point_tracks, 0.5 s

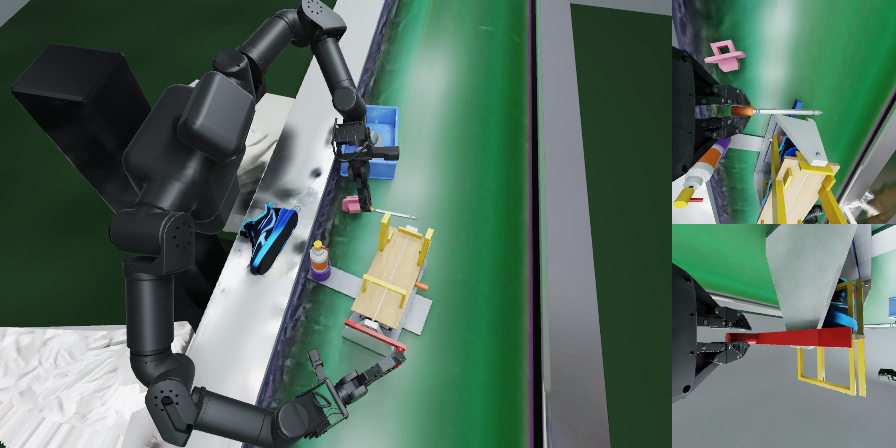R 155 328 996, 86 -44 25, -1 -52 -85, 20. L 97 -54 1273, 21 81 55, -19 59 -78, 18. Camera 1197, -1 -52 -86
0: (357.7, 383.6, 0.966)
1: (398.2, 359.2, 1.013)
2: (400.1, 355.3, 0.979)
10: (359.9, 173.4, 1.206)
11: (366.0, 210.2, 1.258)
12: (367.7, 203.5, 1.288)

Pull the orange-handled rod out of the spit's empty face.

0: (357.7, 383.6, 0.965)
1: (398.7, 358.3, 1.004)
2: (399.6, 356.3, 0.987)
10: (370.1, 198.8, 1.280)
11: (378.6, 222.1, 1.369)
12: (379.1, 217.1, 1.379)
